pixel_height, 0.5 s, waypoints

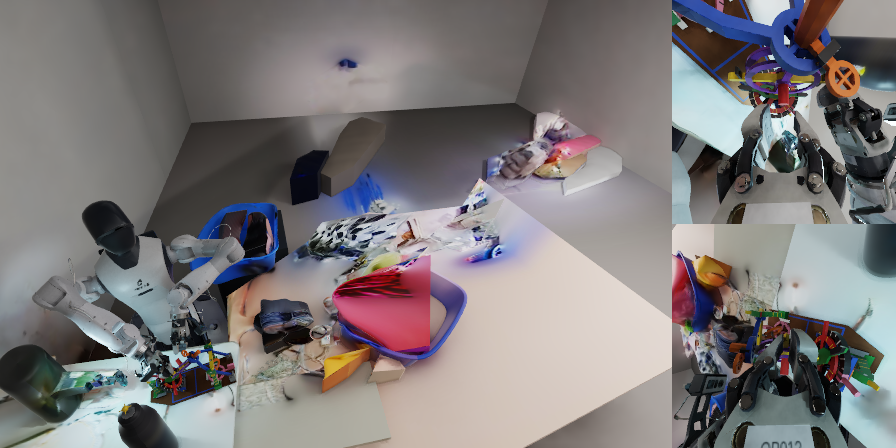R -704 1392 731, 67 71 -23, -72 54 -43, 7. L -718 1405 837, 3 70 -71, 1 -71 -70, 28. Camera 1658, 0 62 78, 100 0 0

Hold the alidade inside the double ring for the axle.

R171373266500500500493 L178349261499500500501
